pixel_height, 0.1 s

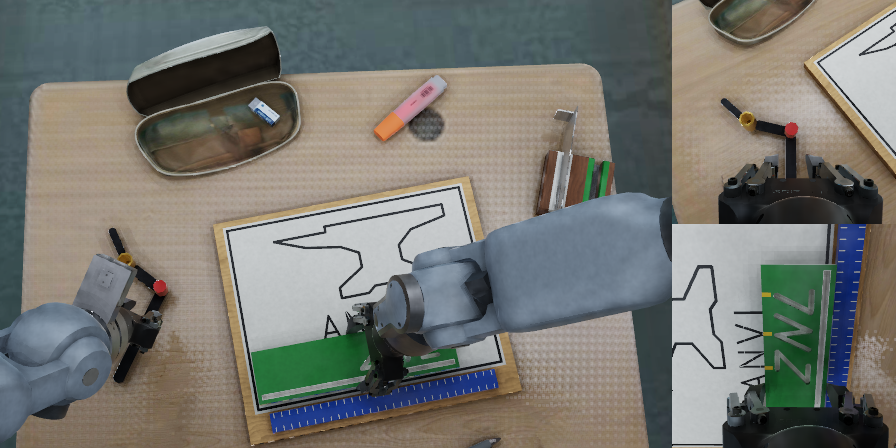R 24 1269 202, -31 95 -6, 18 0 -98, 66. L -239 1257 262, 9 94 33, 91 6 -41, 30. Camera 1324, 0 96 29, 100 0 0

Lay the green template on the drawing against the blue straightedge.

R355360047500499500488 L144310067500500500499
